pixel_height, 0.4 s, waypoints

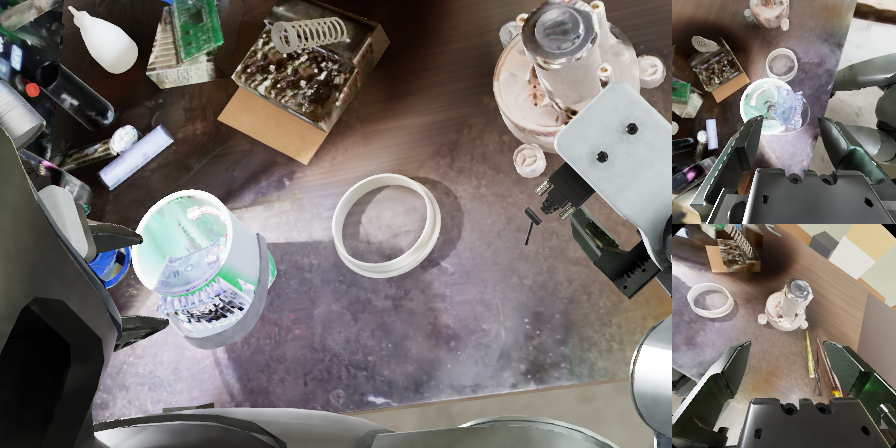R -5 571 263, -30 62 72, 82 -23 53, 82. L -346 560 218, 56 79 25, 34 5 -94, 63. Camera 705, -31 87 38, 94 34 0

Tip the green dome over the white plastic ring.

R621164134505498496500 L167280136489511508499
